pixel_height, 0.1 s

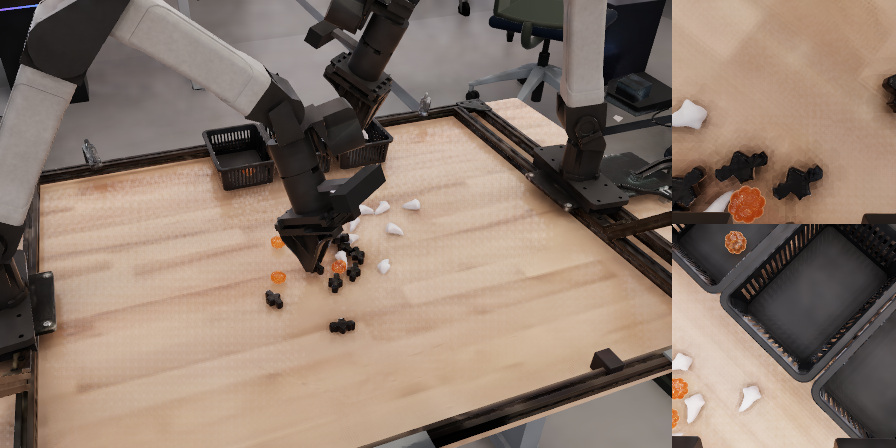R 44 475 966, -40 90 16, 44 3 90, 16. L -36 571 718, 33 92 -21, -53 -1 -85, 18. Camera 595, 0 57 82, 100 0 0

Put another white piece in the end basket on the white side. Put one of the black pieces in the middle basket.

R362109120503449495484 L310234068501498496482
